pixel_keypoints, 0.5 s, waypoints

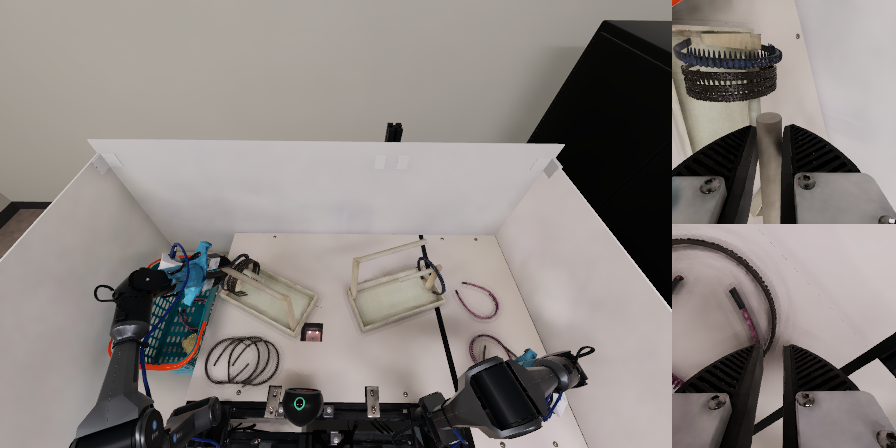R 450 434 771, -8 55 83, -71 56 -43, 14. L -315 125 776, 31 -3 95, 32 -94 -13, 17. Camera 923, 1 -64 -77

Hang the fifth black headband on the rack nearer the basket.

R690728501667727502660745497 L354579500390561501388571499
